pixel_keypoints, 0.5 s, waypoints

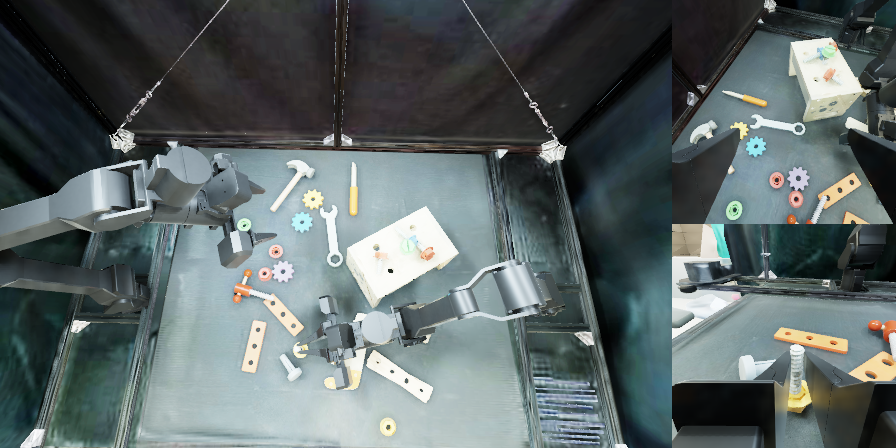R -71 266 793, -96 26 11, -20 -91 36, 9. L -127 -19 654, 72 6 70, 29 88 -37, 86. Camera 889, 1 -37 -93

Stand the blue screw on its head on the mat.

R523665505471703500468667510 L363475500
